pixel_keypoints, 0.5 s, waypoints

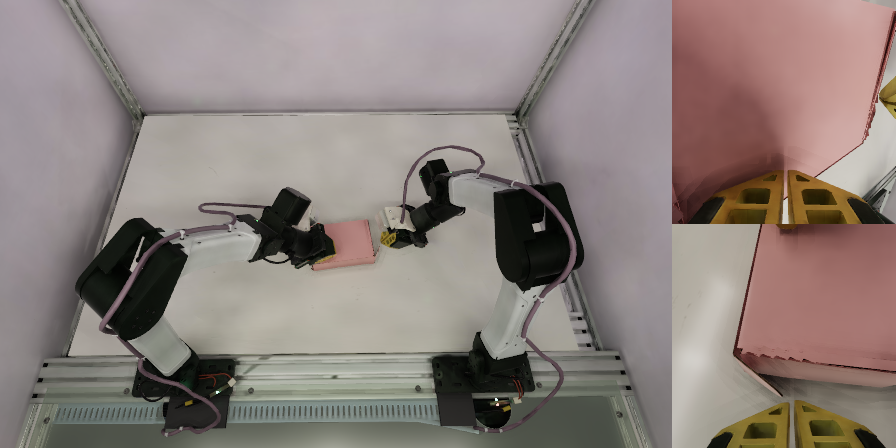R 118 40 905, -70 47 53, -26 -87 43, 0. L -11 68 880, 66 26 71, 73 -45 -52, 0. Camera 852, 0 -49 -87

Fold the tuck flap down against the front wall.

R590489488547536471544525473 L457527502498543502491549502
